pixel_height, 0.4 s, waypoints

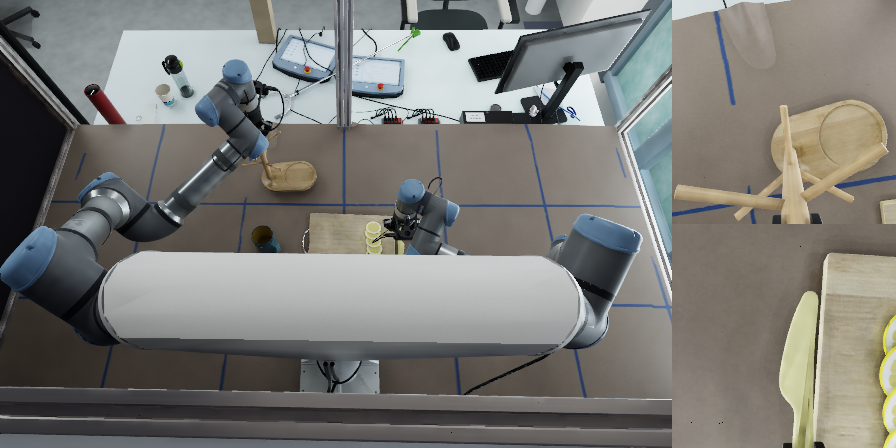R 210 1454 640, 0 100 -1, -100 0 -1, 18. L -297 1201 888, -1 100 0, 98 1 -18, 23. Camera 1516, -2 91 42, 100 2 0

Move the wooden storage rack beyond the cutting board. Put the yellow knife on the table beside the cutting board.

R417237023500504500482 L302132312500500500477
